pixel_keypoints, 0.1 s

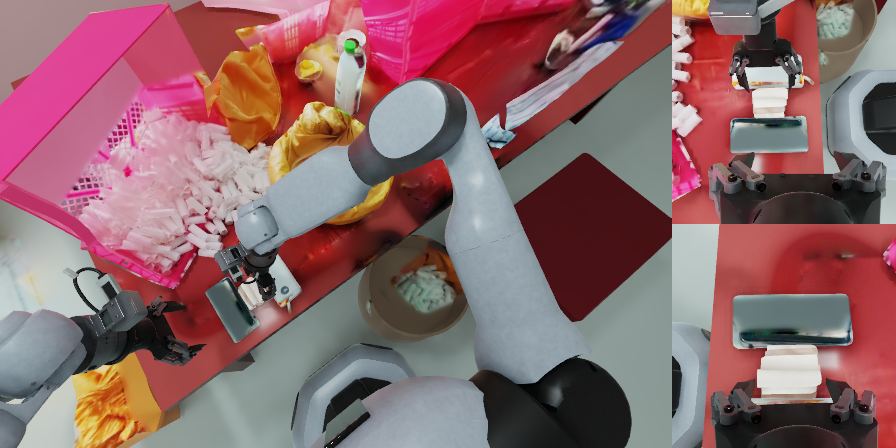R -207 164 858, -24 53 81, -59 -74 31, 80. L -287 207 667, 25 20 95, 60 74 -31, 89. Camera 907, 0 -39 -92

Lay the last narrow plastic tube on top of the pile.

R426560455435618458412567462 L312663500373689499346618501
